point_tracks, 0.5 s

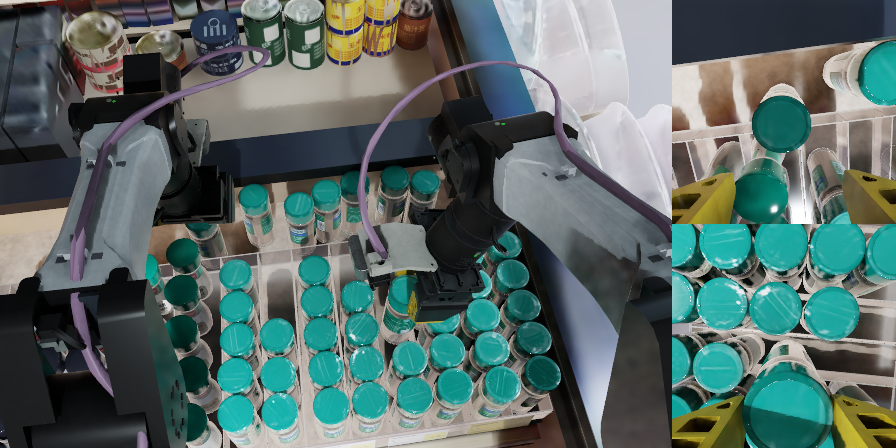R 85 75 676, -36 57 74, -22 -82 53, 41. L -179 -13 750, 0 29 96, 100 -5 2, 56. Camera 801, 0 -51 -86
0: (465.8, 230.6, 0.587)
1: (418.8, 314.7, 0.660)
2: (403.1, 267.0, 0.692)
10: (168.0, 178.3, 0.635)
11: (224.0, 211.9, 0.750)
12: (163.2, 214.7, 0.749)

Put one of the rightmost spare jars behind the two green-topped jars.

0: (463.2, 237.9, 0.605)
1: (415.1, 312.0, 0.682)
2: (403.4, 275.6, 0.706)
10: (167.6, 176.9, 0.634)
11: (223.3, 210.3, 0.750)
12: (163.1, 213.1, 0.748)
